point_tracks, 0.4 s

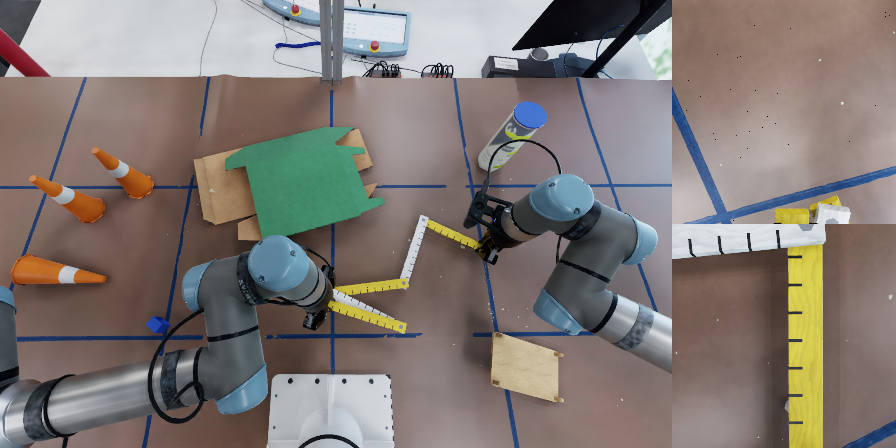R 369 57 794, 0 34 94, 45 -84 31, 21. L -17 181 715, 22 41 88, 30 -89 34, 21. Camera 796, 1 -35 -94
0: (506.2, 231.3, 0.682)
1: (479.3, 253.7, 0.788)
2: (484.3, 239.6, 0.801)
10: (313.7, 291.9, 0.609)
11: (331.3, 294.9, 0.722)
12: (325.7, 312.7, 0.708)

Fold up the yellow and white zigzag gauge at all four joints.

0: (467.7, 230.7, 0.682)
1: (447.8, 249.7, 0.791)
2: (450.0, 242.7, 0.797)
10: (314.4, 274.1, 0.619)
11: (330.2, 284.6, 0.729)
12: (327.1, 293.0, 0.722)
